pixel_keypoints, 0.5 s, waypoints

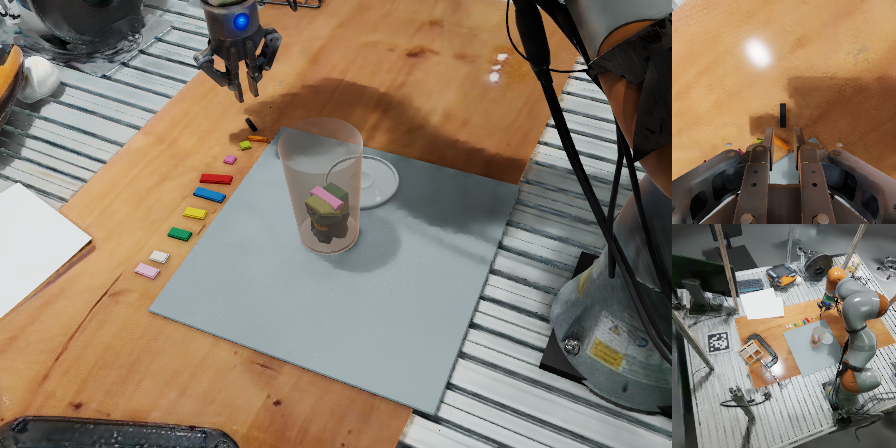R -139 -206 1096, 6 66 75, 88 -39 28, 21. Camera 739, -6 -67 -74

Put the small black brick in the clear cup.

R399216512398322510425308511
